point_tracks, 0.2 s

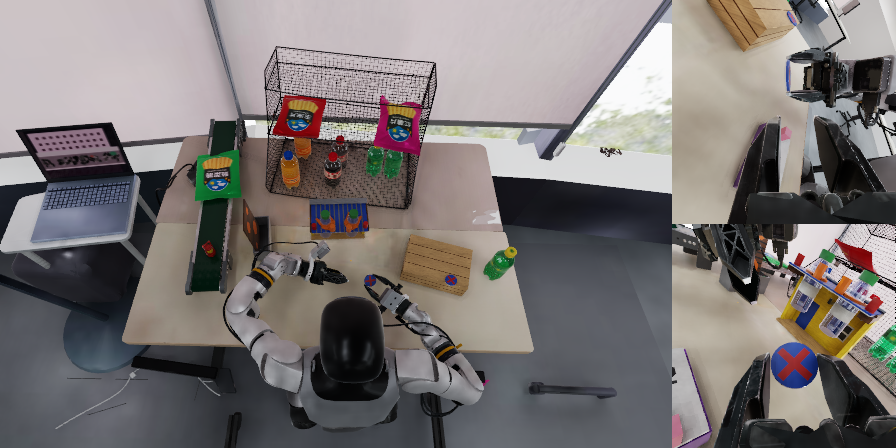R 103 167 1096, -71 -53 46, 60 -80 0, 34. L 21 156 1080, 94 27 23, 19 17 -97, 24. Camera 1126, 2 -51 -86
0: (404.4, 307.9, 1.041)
1: (366.0, 289.2, 1.096)
2: (377.1, 274.3, 1.096)
10: (303.2, 268.5, 1.052)
11: (345.0, 280.9, 1.059)
12: (341.8, 276.2, 1.101)

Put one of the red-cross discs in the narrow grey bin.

0: (402.8, 306.4, 1.039)
1: (366.0, 284.7, 1.088)
2: (369.7, 278.9, 1.087)
10: (303.1, 267.5, 1.051)
11: (345.0, 279.8, 1.057)
12: (341.8, 275.2, 1.099)
